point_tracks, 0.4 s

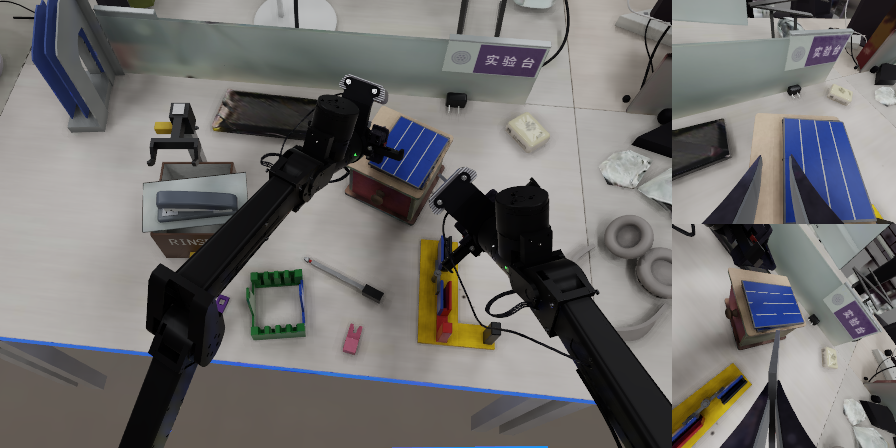R 203 -30 858, -19 -42 89, 71 -68 -18, 5. L 66 -164 963, 50 -40 77, 85 38 -35, 26. Camera 953, -1 -44 -90
0: (505.0, 239.8, 0.752)
1: (462.9, 210.2, 0.860)
2: (475.3, 198.8, 0.856)
10: (340.4, 149.0, 0.871)
11: (386.6, 132.7, 0.955)
12: (363.0, 124.1, 0.972)

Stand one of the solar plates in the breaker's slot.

0: (497.3, 232.0, 0.736)
1: (464.4, 216.0, 0.853)
2: (475.9, 209.2, 0.852)
10: (340.4, 149.2, 0.871)
11: (386.4, 132.7, 0.956)
12: (363.3, 124.4, 0.972)
